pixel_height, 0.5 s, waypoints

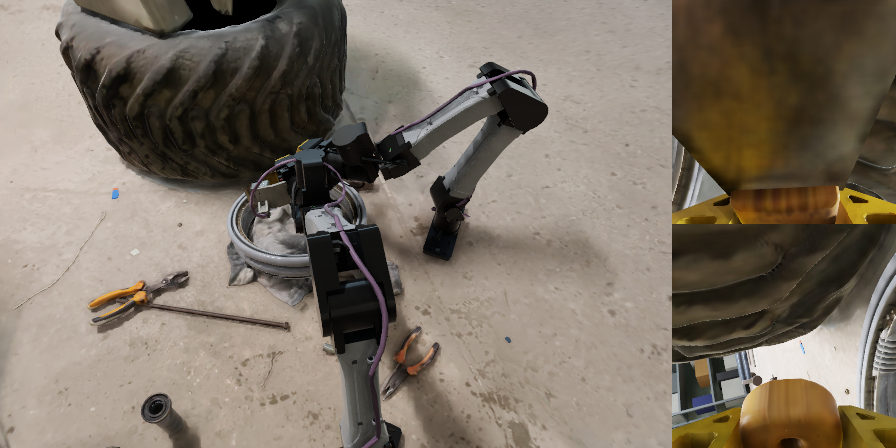R -72 615 722, -79 31 54, 23 95 -21, 35. L -111 618 683, -43 30 85, -23 -95 22, 32. Camera 799, 0 76 65, 100 0 0

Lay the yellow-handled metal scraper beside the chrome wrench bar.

R304160183501500499523 L286173179499501501468
